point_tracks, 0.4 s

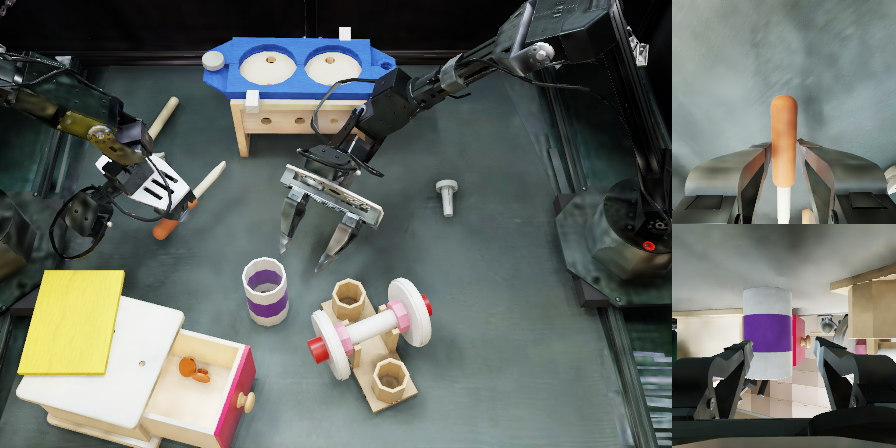R -47 45 918, -45 88 -14, 88 41 -26, 50. L -235 -16 960, 16 51 84, -79 -44 42, 20. Camera 857, 2 -55 -84
0: (341.6, 181.7, 0.935)
1: (281.5, 245.7, 0.927)
2: (324.6, 266.8, 0.909)
10: (142.0, 164.5, 0.859)
11: (166.6, 206.8, 0.968)
12: (185.3, 218.8, 0.951)

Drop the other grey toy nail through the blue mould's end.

0: (379.7, 167.4, 0.922)
1: (324.6, 235.6, 0.937)
2: (368.1, 255.3, 0.919)
10: (121.3, 162.1, 0.839)
11: (168.7, 204.4, 0.943)
12: (180.1, 210.2, 0.929)
